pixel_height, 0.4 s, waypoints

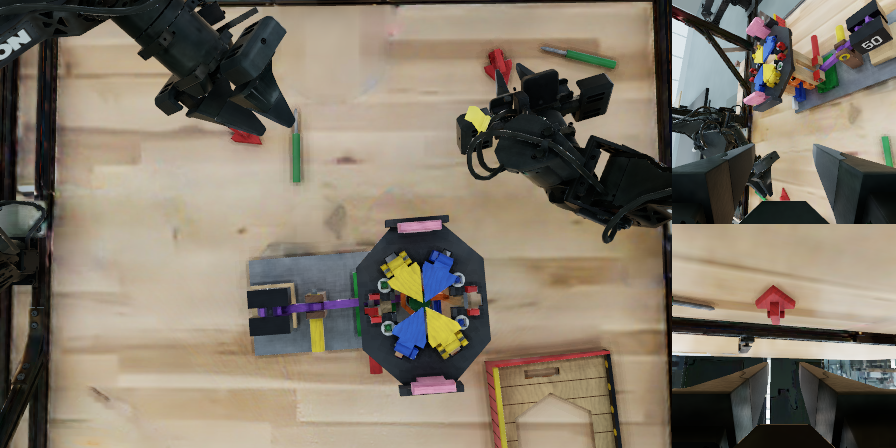R 198 802 233, -23 50 83, -96 1 -28, 24. L -88 622 135, 64 54 -54, -64 77 0, 50. Camera 870, -3 100 5, 100 3 0

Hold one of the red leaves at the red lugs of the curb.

R512087032500500499501 L269122248500500500501
